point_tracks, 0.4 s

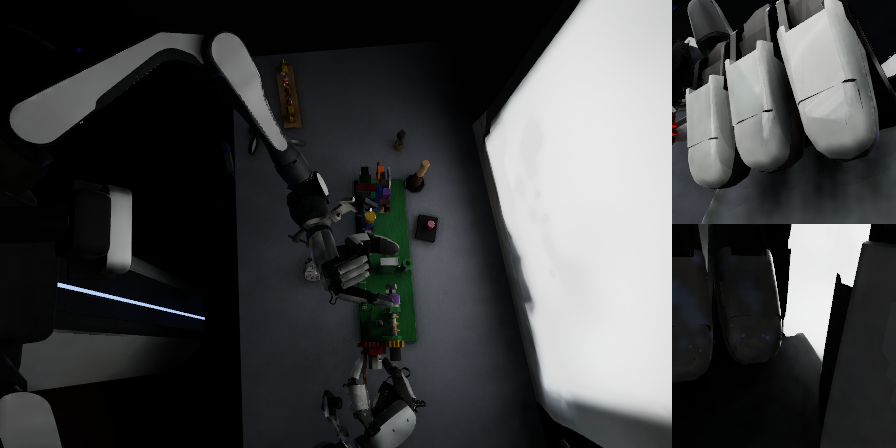R 74 266 736, -3 -96 27, -98 -3 -20, 30, tips 33 100 70, 35 44 75, 22 72 5, 35 72 -11, 50 70 -24. L 94 84 679, 80 52 29, -21 71 -67, 92, tips 28 -133 75, 33 -13 79, 19 -71 12, 34 -70 -2, 41 -78 -26. Camera 866, 0 -29 -96
0: (379.0, 434.8, 0.703)
1: (387.9, 363.8, 0.741)
2: (362.3, 365.0, 0.731)
3: (0.033, 0.100, 0.070)
4: (0.035, 0.044, 0.075)
5: (0.022, 0.072, 0.005)
6: (0.035, 0.072, -0.011)
7: (0.050, 0.070, -0.024)
10: (334.6, 237.2, 0.645)
11: (385.9, 299.0, 0.642)
12: (393.6, 248.1, 0.717)
13: (0.028, -0.133, 0.075)
14: (0.033, -0.013, 0.079)
15: (0.019, -0.071, 0.012)
16: (0.034, -0.070, -0.002)
17: (0.041, -0.078, -0.026)

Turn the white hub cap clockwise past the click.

0: (379.3, 435.2, 0.703)
1: (380.5, 364.6, 0.738)
2: (370.4, 365.0, 0.734)
3: (0.033, 0.097, 0.069)
4: (0.035, 0.046, 0.074)
10: (334.6, 237.2, 0.645)
11: (385.8, 299.4, 0.641)
12: (393.6, 247.8, 0.718)
13: (0.028, -0.132, 0.075)
